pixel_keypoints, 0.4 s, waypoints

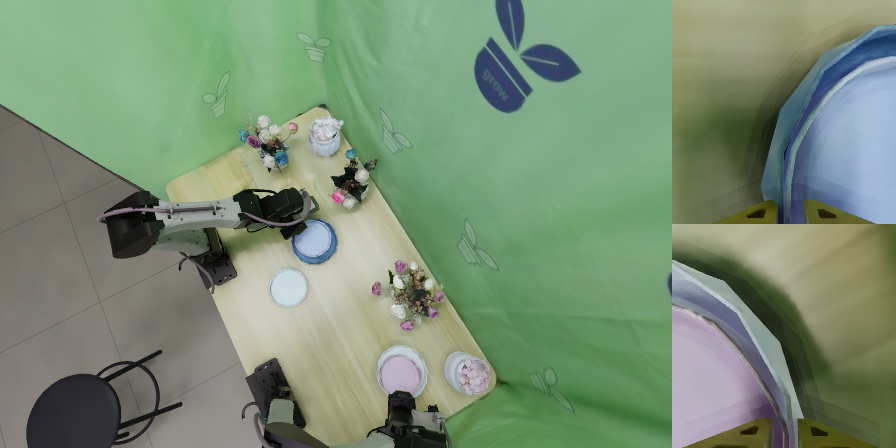R 182 476 913, 25 0 97, -3 100 1, 8. L -105 -1 1023, 45 15 88, 51 76 -39, 7. Camera 1035, 0 -24 -97

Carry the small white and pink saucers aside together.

R568803504573759502573770502 L446491511470504512468497508
